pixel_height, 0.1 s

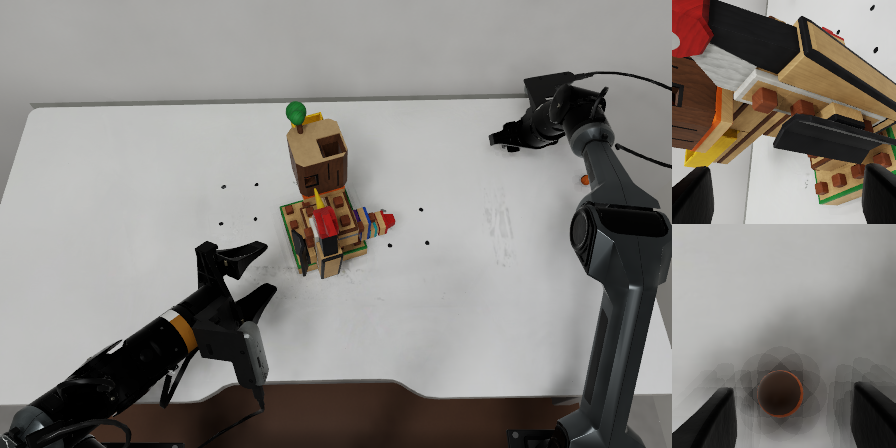R 345 823 587, -8 91 41, 98 0 20, 47. L -109 640 244, 60 38 71, 10 84 -54, 65. Camera 850, -1 90 44, 100 1 0

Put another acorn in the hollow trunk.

R514140020500500500501 L261271211500500500501
